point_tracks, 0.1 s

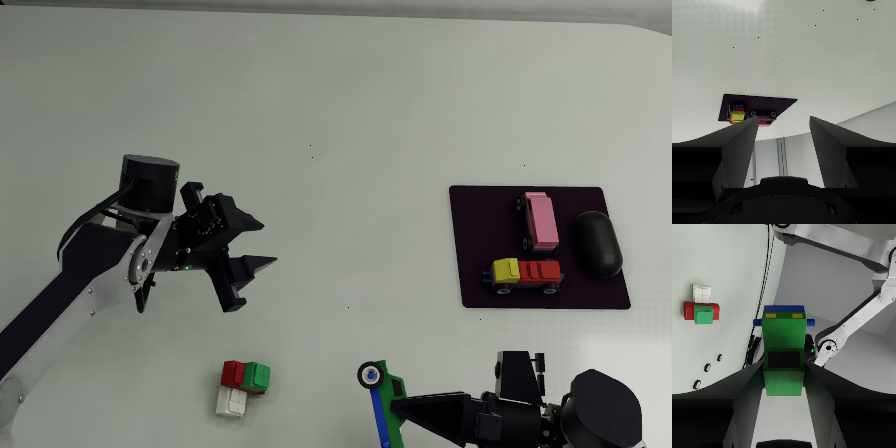R 69 191 659, -98 -13 14, -11 -22 -97, 31. L -94 25 806, 65 1 76, -39 -86 34, 46. Camera 885, 1 -46 -89
0: (519.8, 427.1, 0.642)
1: (402.5, 405.2, 0.684)
2: (402.0, 408.0, 0.635)
10: (184.2, 245.5, 0.714)
11: (253.4, 221.6, 0.817)
12: (271.4, 266.8, 0.795)

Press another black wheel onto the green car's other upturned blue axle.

0: (519.8, 427.1, 0.642)
1: (402.4, 405.6, 0.677)
2: (402.1, 407.6, 0.641)
10: (176.6, 236.2, 0.744)
11: (240.6, 212.7, 0.849)
12: (261.3, 254.0, 0.826)
